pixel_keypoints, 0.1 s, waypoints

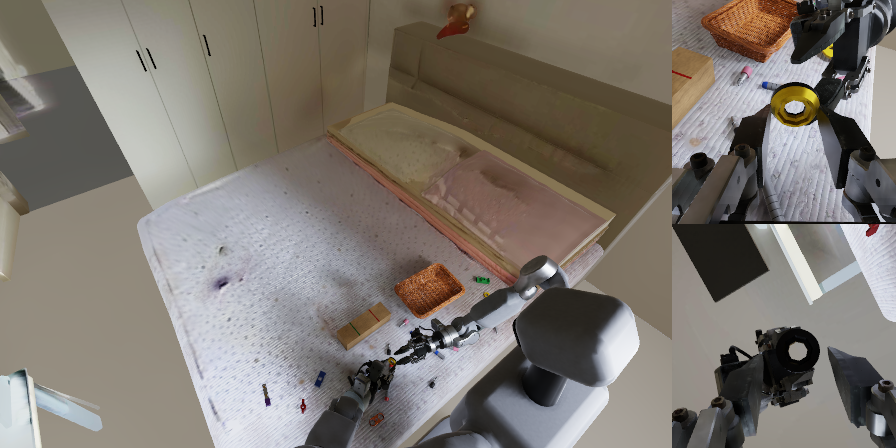R 220 486 1272, -92 27 -29, 13 89 43, 47. L 197 499 1262, 58 -21 79, 80 33 -50, 31. Camera 1495, 0 -69 -73

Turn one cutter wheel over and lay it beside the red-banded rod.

R586683499558690497559713502 L538734500559710504550703497
